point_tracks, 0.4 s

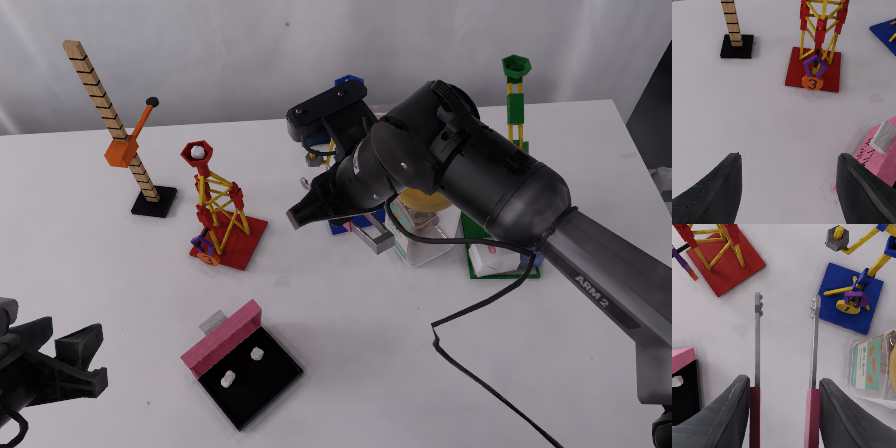R 7 -29 586, -26 17 95, 83 -46 31, 36. L -276 112 540, 15 -30 94, 99 10 -12, 47. Camera 707, -4 -57 -82
0: (378.2, 168.1, 0.472)
1: (321.3, 209.0, 0.578)
2: (362.9, 186.5, 0.595)
10: (-25.6, 405.7, 0.427)
11: (97.9, 337.3, 0.536)
12: (37.5, 329.1, 0.544)

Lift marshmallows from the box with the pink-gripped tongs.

0: (331.4, 289.4, 0.488)
1: (292.6, 329.1, 0.588)
2: (328.5, 298.9, 0.608)
10: (-25.6, 405.7, 0.427)
11: (98.2, 337.5, 0.536)
12: (37.4, 329.1, 0.544)
